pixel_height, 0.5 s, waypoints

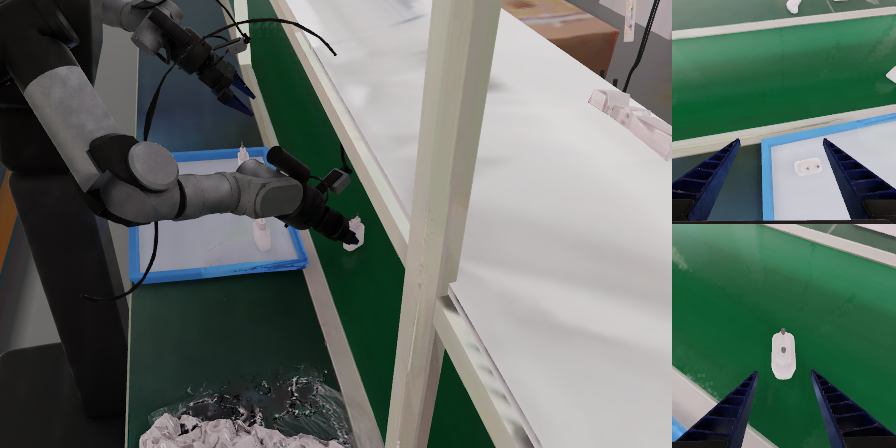R 28 807 1100, 52 67 53, 71 -1 -70, 62. L -204 667 1455, 74 67 5, 6 0 -100, 99. Camera 843, 1 58 82, 100 -1 0

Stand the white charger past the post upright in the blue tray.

R352237018500500500499 L252104176500500500501
